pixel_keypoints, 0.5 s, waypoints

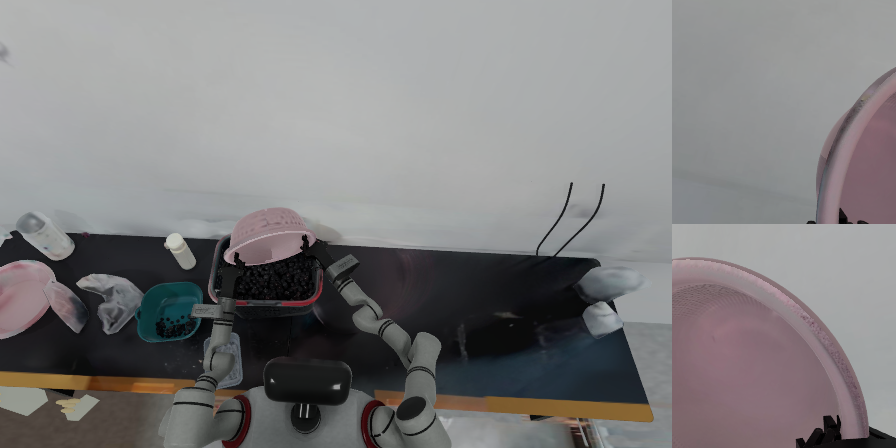R -101 47 1328, -62 -69 37, 76 -41 50, 5. L -327 102 1288, 9 -95 29, 98 3 -21, 6. Camera 1434, 2 -54 -84

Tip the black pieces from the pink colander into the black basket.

R492566500468526496471524492 L392606501400550495396549493
